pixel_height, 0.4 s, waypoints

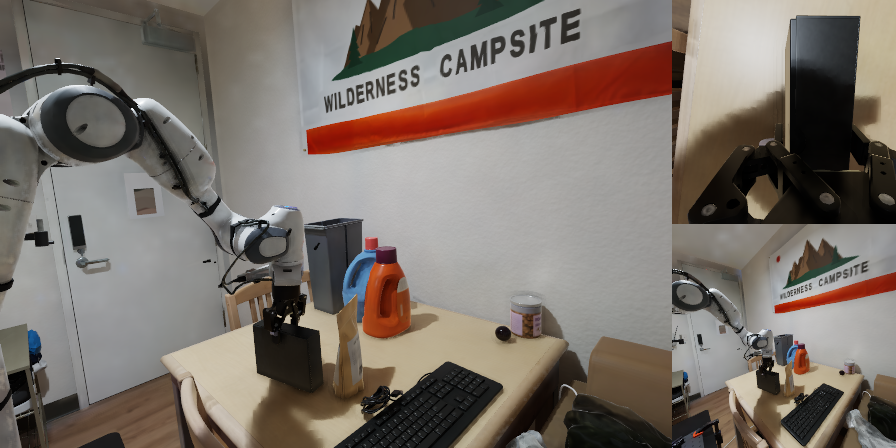R -161 396 868, -11 99 8, 57 -1 82, 64. Camera 520, -1 12 99, 100 7 0

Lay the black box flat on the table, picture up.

R285335124500500500447
